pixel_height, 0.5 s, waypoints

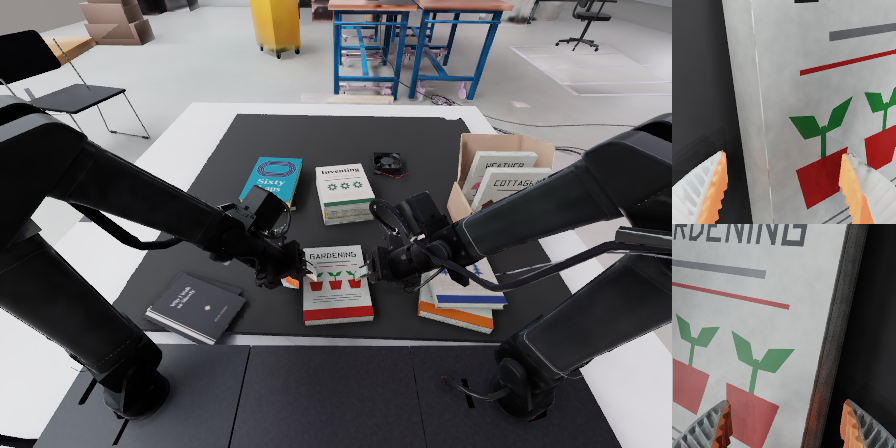R 69 506 357, -58 78 23, 81 53 25, 42. L -66 508 352, 55 82 16, 83 -56 0, 44. Camera 539, 0 70 72, 100 0 0

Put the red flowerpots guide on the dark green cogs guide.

R354271048504495508499 L317270047506504492499
